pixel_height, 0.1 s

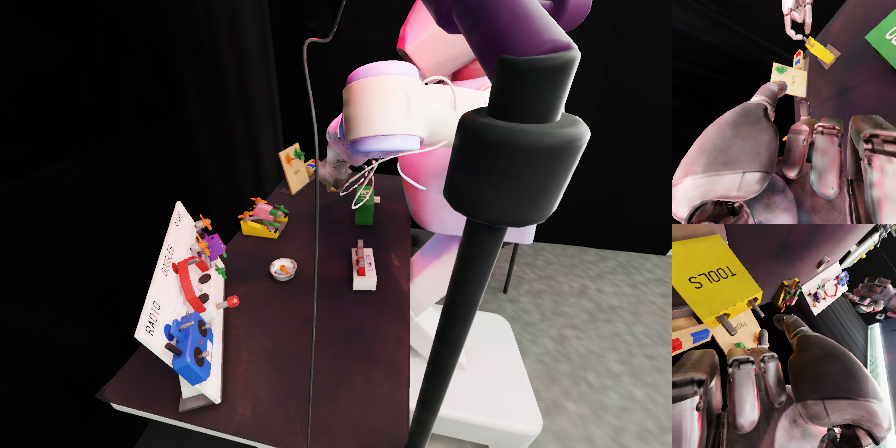R 3 445 1190, -46 69 -57, 80 3 -60, 21, tips -50 -73 198, -46 -101 197, -28 -75 101, -8 -76 93, 11 -84 84. L -21 366 893, 8 23 97, -23 95 -21, 34, tips -49 74 196, -47 116 195, -28 79 96, -7 80 91, 13 87 82. Camera 597, 0 55 83, 100 0 0

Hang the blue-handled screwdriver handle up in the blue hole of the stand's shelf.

R337156150497503500502i500500500m500500500 L330165232500501500503t500500500i500500500
